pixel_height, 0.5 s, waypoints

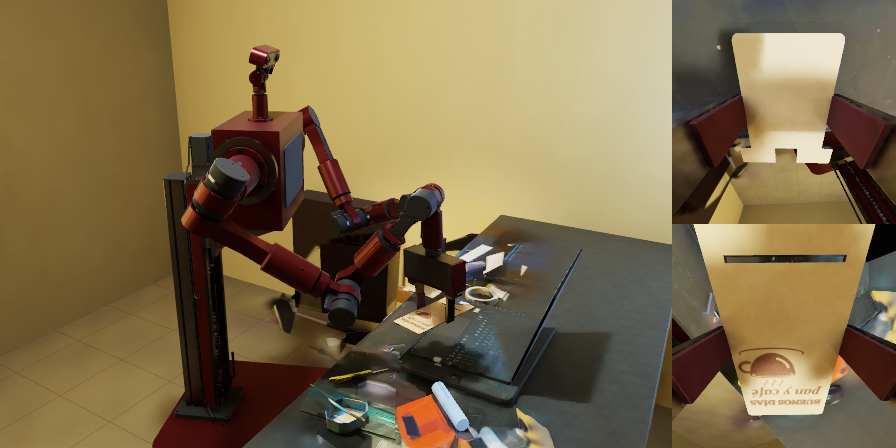R 240 686 1270, 8 100 -3, 60 -8 -79, 87. L 278 818 1665, 0 100 0, -62 0 -78, 64. Base. Camera 867, 0 34 94, 100 0 0

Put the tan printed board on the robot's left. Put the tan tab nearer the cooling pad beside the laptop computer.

R435310182500500500459 L419297041500494500459 B500500499
